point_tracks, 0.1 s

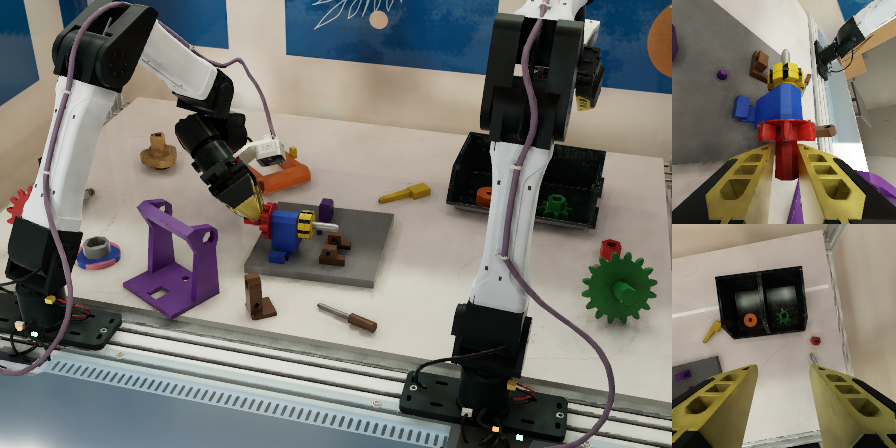R 326 -180 1265, 19 57 80, 90 23 -38, 51. L -122 -12 1338, 58 77 -27, -14 -23 -96, 20. Camera 756, 0 -85 -52
0: (561.9, 38.8, 1.169)
1: (536.5, 95.7, 1.278)
2: (585.0, 104.3, 1.251)
10: (214.0, 157.9, 1.370)
11: (253.4, 213.0, 1.319)
12: (259.4, 219.1, 1.357)

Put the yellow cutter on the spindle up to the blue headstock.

0: (559.1, 42.6, 1.180)
1: (534.4, 99.5, 1.288)
2: (581.2, 109.6, 1.260)
10: (214.0, 157.9, 1.370)
11: (254.9, 214.5, 1.328)
12: (257.9, 217.6, 1.347)
